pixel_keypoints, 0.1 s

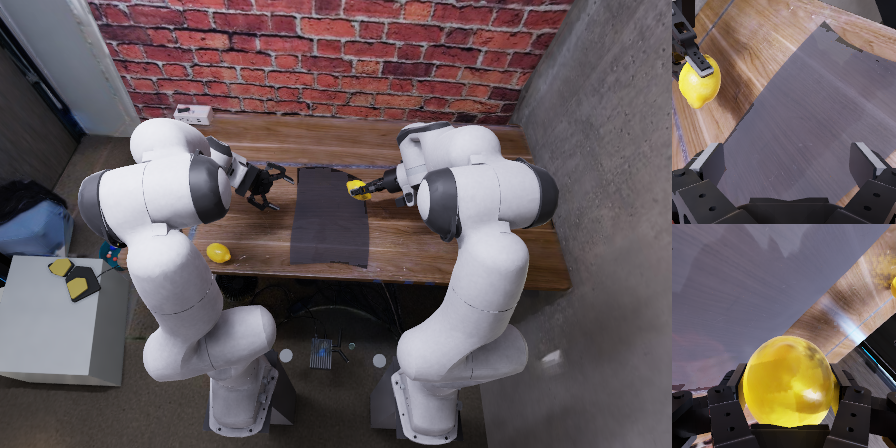R 75 -110 1202, -82 19 55, -50 26 -83, 52. L -160 -91 1150, 78 38 49, -51 85 14, 85. Camera 1096, 1 -53 -85

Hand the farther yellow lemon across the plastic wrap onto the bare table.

R566430509537442500532446529 L401438489426486487442447497
